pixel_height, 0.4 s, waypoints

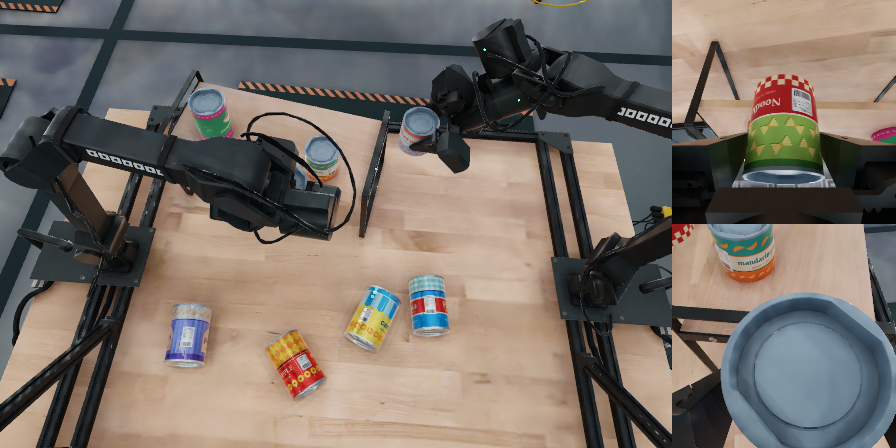R 153 587 473, -72 68 13, 17 0 99, 61. L -69 599 359, 16 77 61, -97 1 24, 64. Camera 810, 1 89 45, 100 -2 0

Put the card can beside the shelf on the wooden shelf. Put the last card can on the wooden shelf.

R368108235500496500489 L265145228500495500489
